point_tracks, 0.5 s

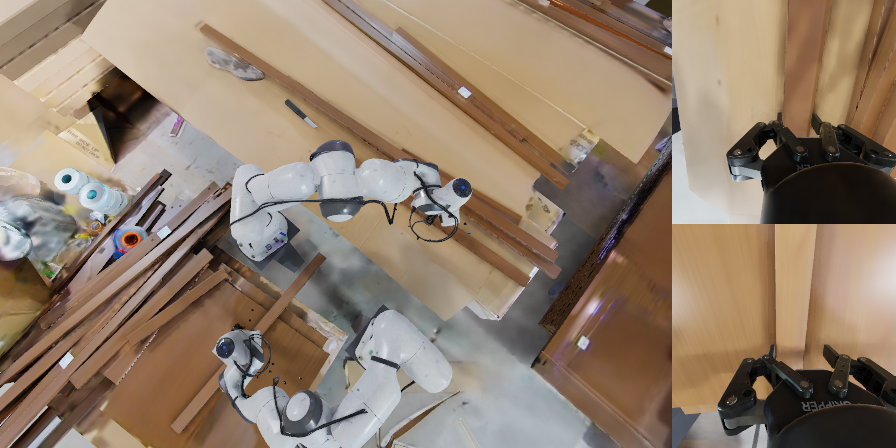R -389 507 1374, -1 24 97, -78 -62 14, 84. L 409 -36 1302, 0 24 97, 59 -78 20, 56. Camera 1602, 0 -25 -97
0: (243.1, 338.6, 1.257)
1: (259.1, 342.8, 1.367)
2: (242.4, 327.6, 1.381)
10: (440.0, 207.4, 1.186)
11: (435.3, 208.9, 1.310)
12: (426.0, 222.5, 1.295)

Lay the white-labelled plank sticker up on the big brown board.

0: (249.5, 334.7, 1.186)
1: (266.0, 340.0, 1.294)
2: (248.6, 323.7, 1.311)
10: (440.2, 206.9, 1.180)
11: (432.7, 212.5, 1.300)
12: (428.9, 217.9, 1.294)
